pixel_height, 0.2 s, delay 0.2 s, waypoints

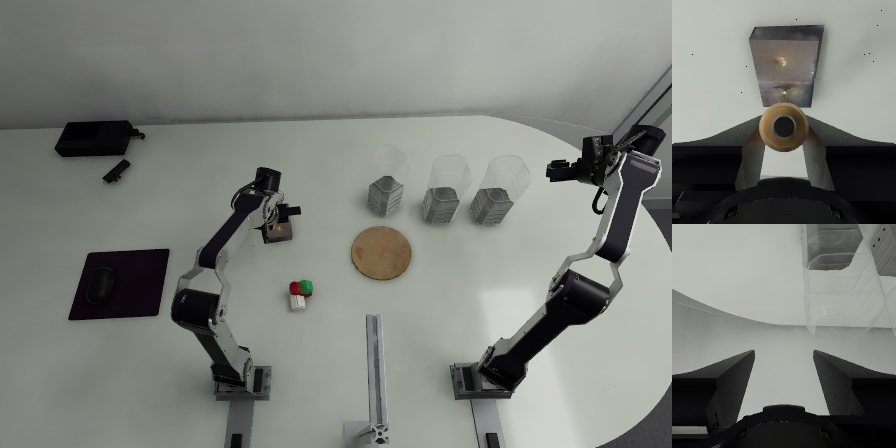R 536 703 575, -5 70 71, -100 1 -7, 59. L -195 858 537, -5 89 46, -99 1 -12, 24. Camera 989, -2 86 51, 100 2 0

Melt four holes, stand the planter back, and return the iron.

R563167286500500500499 L273217126500500501528
